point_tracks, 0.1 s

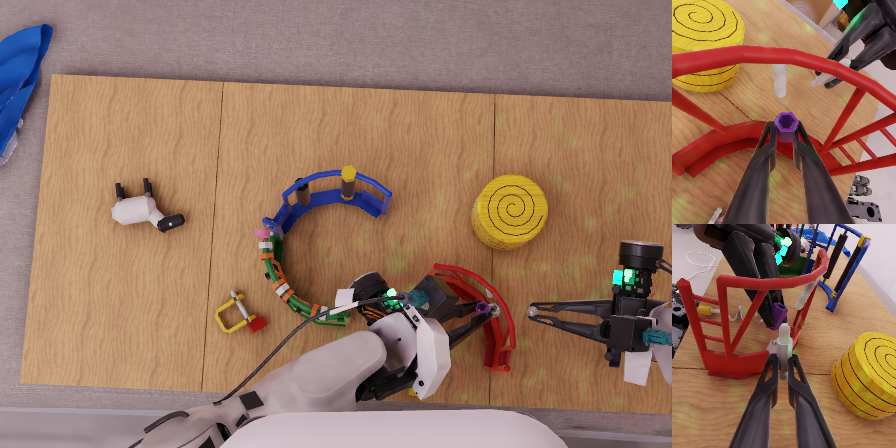R 208 89 961, -96 -11 26, 10 -99 -3, 8. L 144 91 971, 82 -29 49, 53 71 -47, 12. Camera 1058, 0 -18 -98
0: (666.1, 328.2, 0.930)
1: (540.1, 325.8, 0.961)
2: (543.1, 298.7, 0.960)
10: (383.3, 354.2, 0.912)
11: (486.6, 324.7, 0.963)
12: (467.7, 300.8, 0.979)

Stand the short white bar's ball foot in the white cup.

0: (666.1, 328.2, 0.930)
1: (540.5, 322.0, 0.961)
2: (542.7, 302.4, 0.960)
10: (385.6, 350.8, 0.912)
11: (485.1, 316.8, 0.966)
12: (473.4, 302.2, 0.975)
